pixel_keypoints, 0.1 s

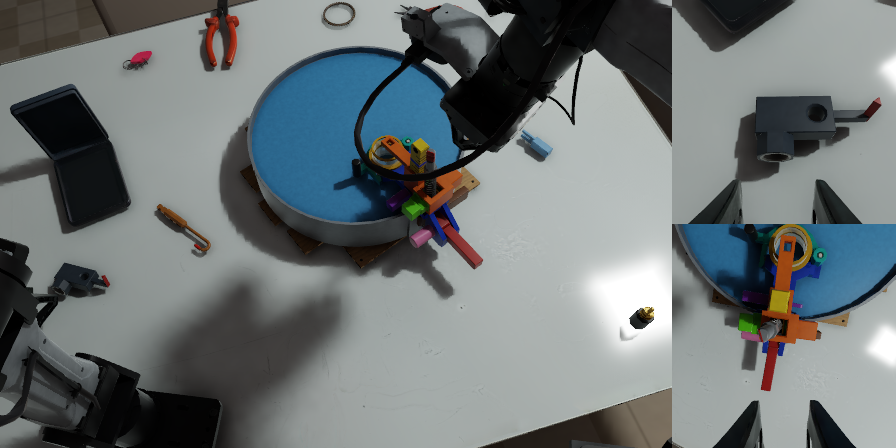R 134 -93 601, -14 29 95, 67 -67 31, 24. L -378 94 760, 25 -22 94, 95 22 -20, 34. Camera 737, -7 -47 -88

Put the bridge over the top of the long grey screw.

R685265500619384499647339501 L133678505224621501183604502
